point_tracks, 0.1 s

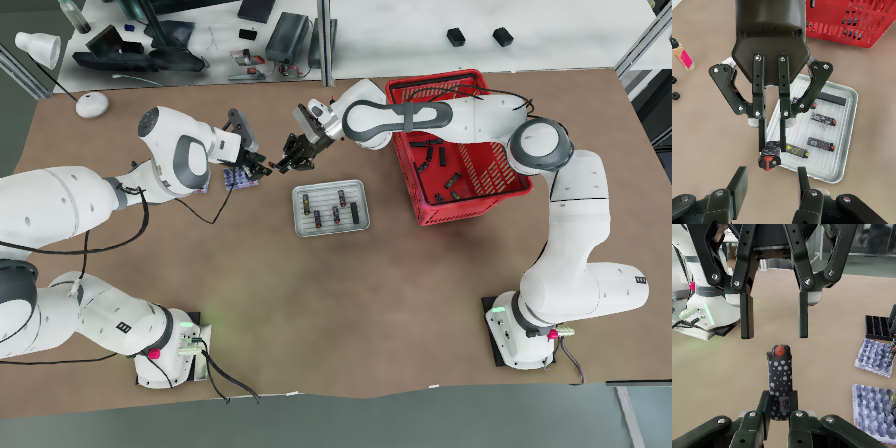R -159 -170 1096, -77 56 31, -44 -82 37, 19. L -203 -166 1042, 51 13 85, 44 81 -38, 45. Camera 1166, -1 -41 -91
0: (313.0, 141.7, 1.058)
1: (285.2, 171.9, 1.088)
2: (280.1, 161.9, 1.103)
10: (232.8, 153.2, 0.940)
11: (268.7, 174.2, 1.030)
12: (260.4, 157.1, 1.055)

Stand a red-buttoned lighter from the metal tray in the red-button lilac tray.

0: (313.0, 141.7, 1.058)
1: (283.9, 169.5, 1.092)
2: (281.3, 164.4, 1.099)
10: (239.1, 153.9, 0.958)
11: (273.6, 174.2, 1.048)
12: (265.4, 157.4, 1.072)
